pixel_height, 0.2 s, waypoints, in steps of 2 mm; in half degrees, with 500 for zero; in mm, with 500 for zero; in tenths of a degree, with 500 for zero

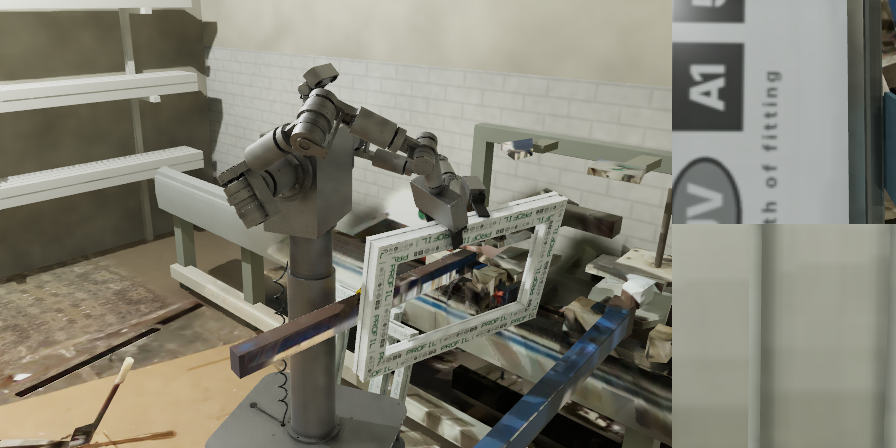R 276 552 1435, 27 91 33, 52 15 -84, 81. L 375 549 1485, 8 16 -98, -7 99 15, 63. Base. Camera 1840, 0 34 94, 100 0 0

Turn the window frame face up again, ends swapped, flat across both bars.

R445234645500500500501 L480226646500500500460 B500500500
